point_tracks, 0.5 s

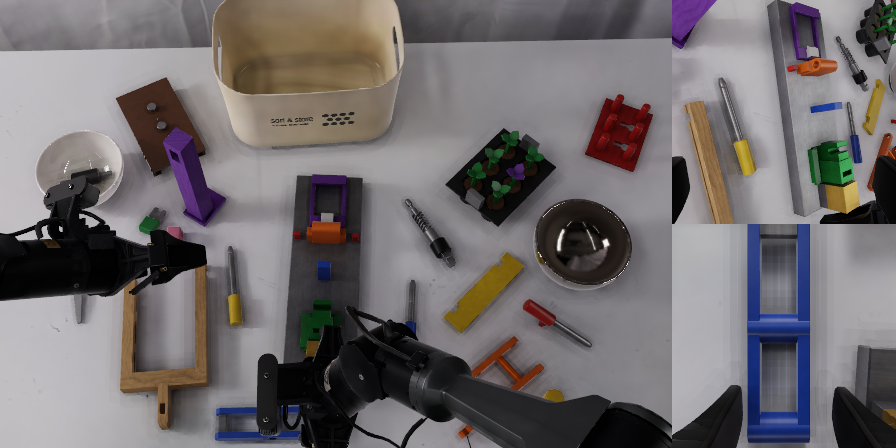R -31 221 935, -33 43 84, 0 -89 46, 50. L -192 41 898, 65 -1 76, 75 -15 -65, 100. Camera 968, 0 -45 -89
0: (344.2, 387.0, 0.834)
1: (309.0, 444.2, 0.919)
2: (309.9, 384.7, 0.951)
10: (67.1, 266.1, 0.807)
11: (198.4, 254.1, 0.859)
12: (132.9, 266.9, 0.936)

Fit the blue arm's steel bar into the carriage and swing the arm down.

0: (339.8, 393.3, 0.845)
1: (306.0, 450.1, 0.929)
2: (305.7, 390.2, 0.961)
10: (67.0, 266.1, 0.807)
11: (198.3, 254.2, 0.859)
12: (132.7, 266.8, 0.936)
